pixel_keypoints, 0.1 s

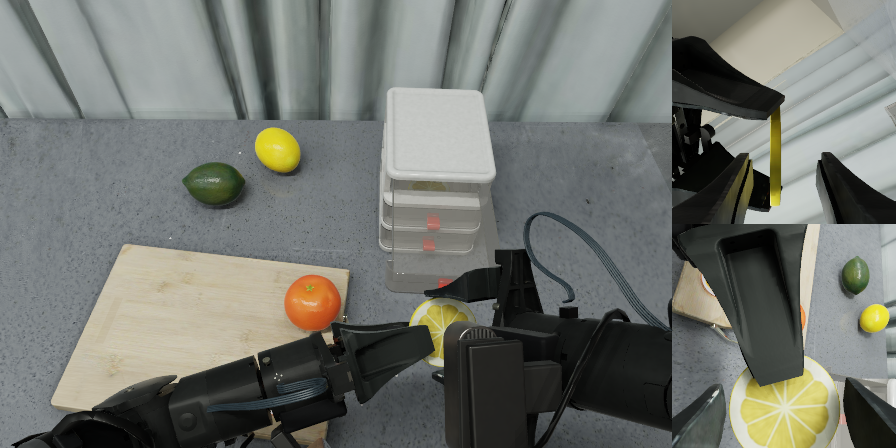R 90 90 461, -55 2 83, -5 -100 -1, 57. L 62 98 473, 95 -28 12, -10 6 99, 31. Camera 653, 0 -62 -78

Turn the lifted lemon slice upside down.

R742704500611730500607598500 L440739494571664496586681485
